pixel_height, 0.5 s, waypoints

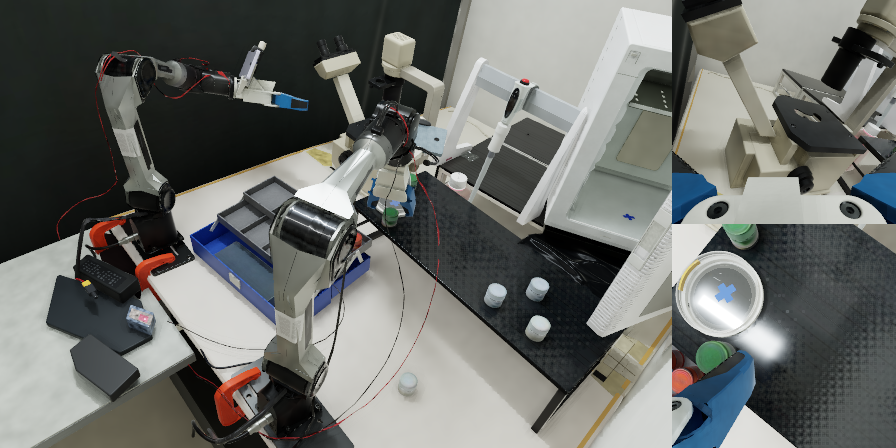R 161 645 780, 14 89 43, 96 -1 -28, 60. L -41 631 1173, 97 16 18, 23 -42 -88, 59. Camera 849, 4 67 74, 100 -7 0

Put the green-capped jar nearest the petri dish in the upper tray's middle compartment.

R392206200500501501501 L305103218500500500501
